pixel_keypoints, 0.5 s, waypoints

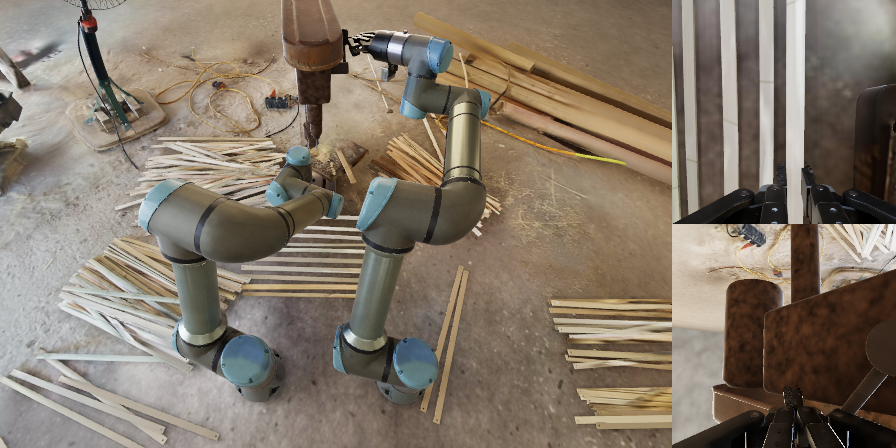R 32 -545 963, -75 -43 51, -65 62 -44, 0. L -122 -33 1247, -3 56 83, 1 -83 56, 14. Camera 1072, 3 -55 -83

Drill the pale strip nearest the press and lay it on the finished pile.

R544234500512225498509226502 L428403442434435444432442450
